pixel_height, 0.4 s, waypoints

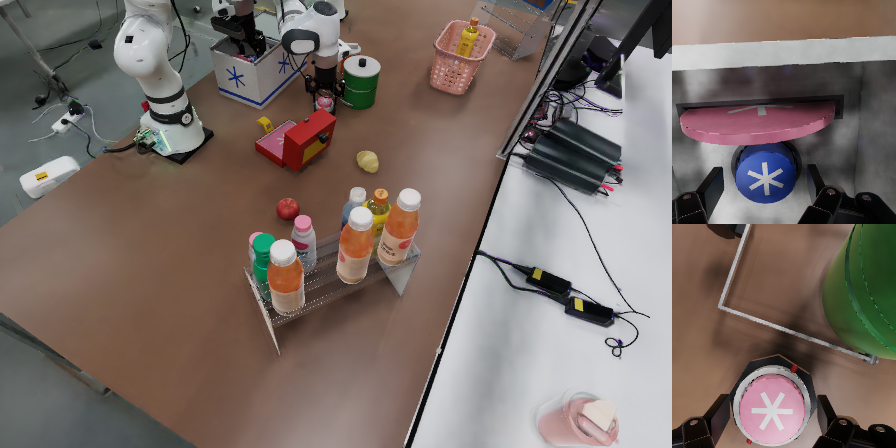R 4 827 1161, 2 99 15, 99 0 -12, 74. L -272 745 1287, 4 99 11, -88 -2 48, 72. Camera 877, 4 81 59, 100 -5 0

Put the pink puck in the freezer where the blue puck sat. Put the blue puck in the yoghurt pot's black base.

R325101052500501500501 L252058129498498499499
